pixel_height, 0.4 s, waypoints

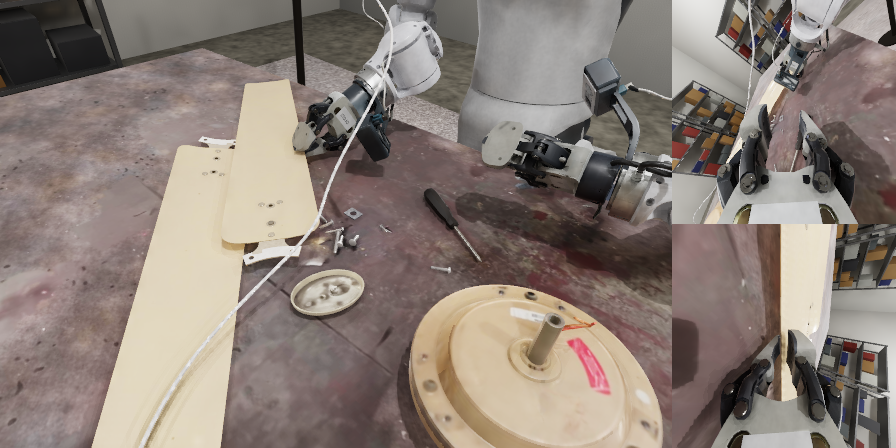R -62 362 621, -76 46 -46, -49 -87 -6, 8. L 203 279 483, -79 4 61, 46 70 54, 38. Camera 384, 0 65 76, 100 0 0

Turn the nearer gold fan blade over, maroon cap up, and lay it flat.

R298123074499500499492 L492148105500500500499
